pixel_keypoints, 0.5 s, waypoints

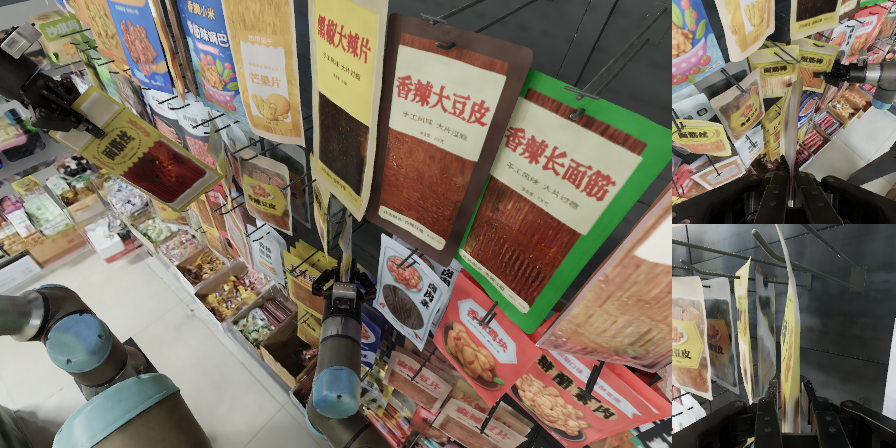R 23 90 854, 8 -61 79, 100 8 -4, 25. L -430 -168 692, 60 50 63, 10 73 -67, 2. Camera 1816, 1 -68 -73

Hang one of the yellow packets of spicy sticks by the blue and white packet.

R503690411494612422519616421 L189288500261365503264357497
